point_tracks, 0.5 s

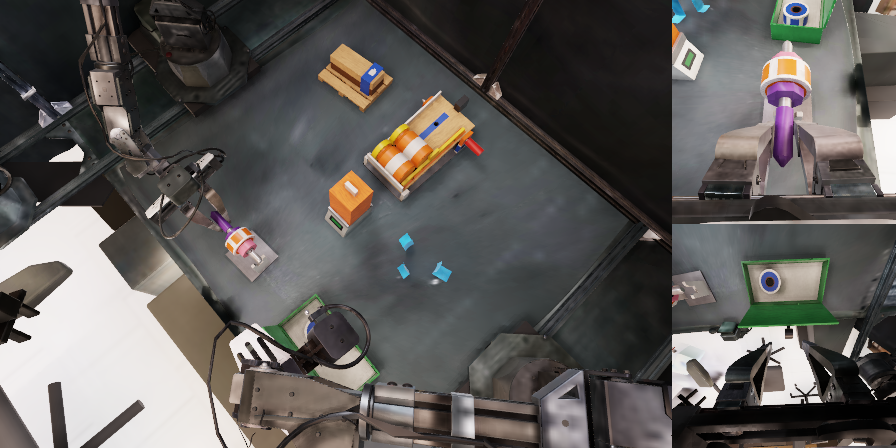R -73 225 581, -1 29 96, 61 76 -23, 43. L -211 -2 746, 57 67 48, -67 71 -21, 14. Camera 793, -1 -29 -96
0: (273.9, 387.6, 0.466)
1: (273.0, 361.4, 0.588)
2: (298.4, 398.7, 0.574)
10: (173.3, 175.8, 0.689)
11: (215.7, 229.6, 0.742)
12: (229.1, 216.4, 0.750)

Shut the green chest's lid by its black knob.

0: (274.9, 390.5, 0.468)
1: (274.7, 363.8, 0.590)
2: (300.6, 401.4, 0.575)
10: (174.2, 177.9, 0.692)
11: (219.2, 228.4, 0.748)
12: (227.0, 220.7, 0.752)
